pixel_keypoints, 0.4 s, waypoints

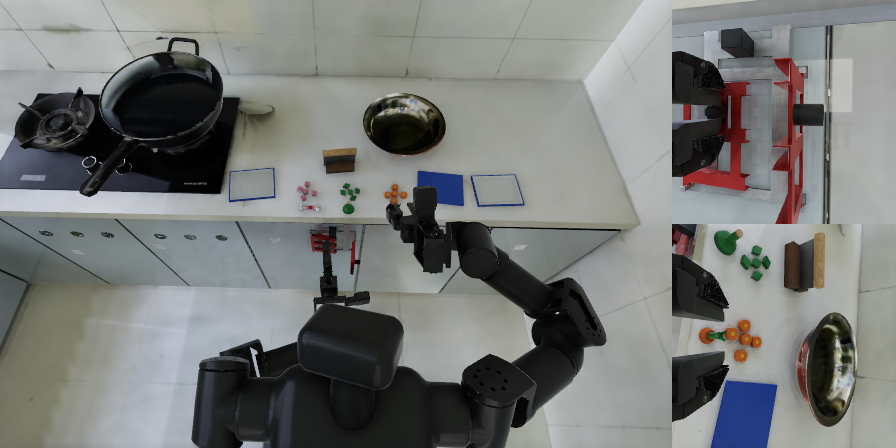R 186 -50 1032, -11 -45 89, 99 -12 6, 32. L -32 77 1228, -7 -88 46, 1 46 89, 14. Camera 961, 0 -47 -88

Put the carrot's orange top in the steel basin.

R579502500556475500577472500 L473592495486544487485541497
